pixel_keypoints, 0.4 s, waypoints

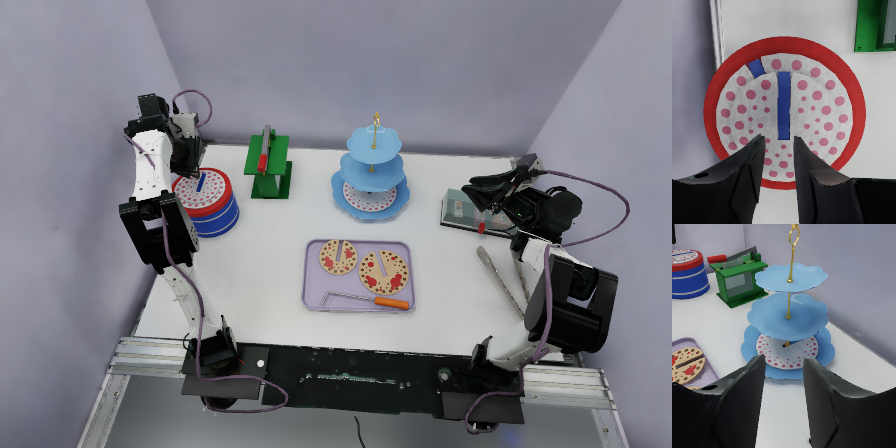R 325 -97 850, -75 -60 25, 65 -63 42, 31. L -396 -143 972, 1 4 100, 100 6 -1, 23. Camera 921, 1 -56 -83

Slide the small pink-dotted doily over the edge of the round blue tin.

R677486504628452502640431506 L335404494366417494348415495
